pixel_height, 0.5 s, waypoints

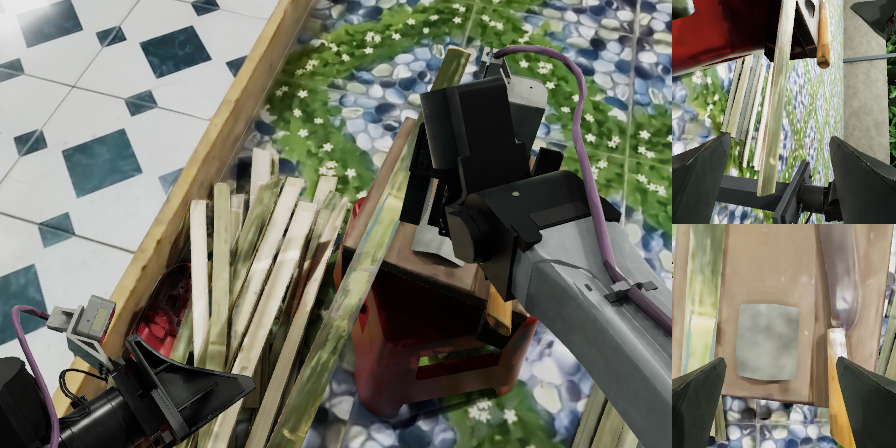R 142 526 342, 22 69 69, 96 0 -30, 83. L -106 577 161, 74 21 64, 36 -93 -11, 74. Camera 602, 0 85 52, 100 0 0

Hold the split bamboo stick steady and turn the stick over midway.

R460209059502505499499 L247396017497504483499
